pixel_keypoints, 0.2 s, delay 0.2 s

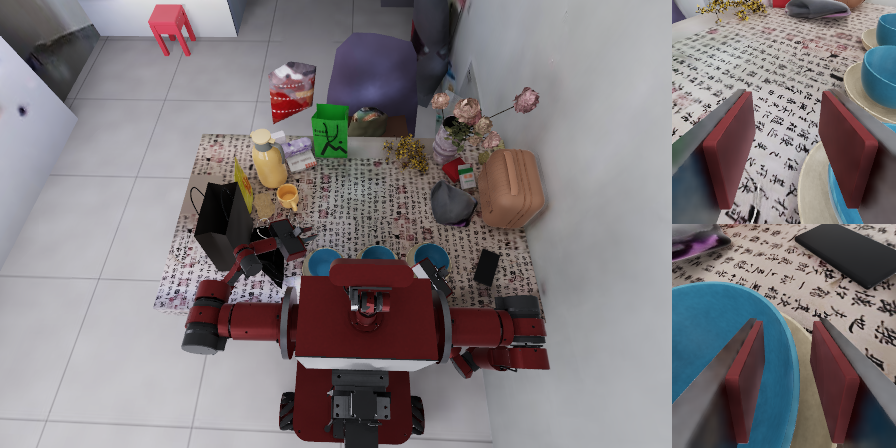R 429 187 1356, 65 -20 73, 54 80 -26, 24. L -97 36 1345, 78 -21 59, 51 76 -41, 33. Camera 1375, -2 -46 -89

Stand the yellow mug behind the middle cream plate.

R598580464607556467616574465 L450525501480524499472506503
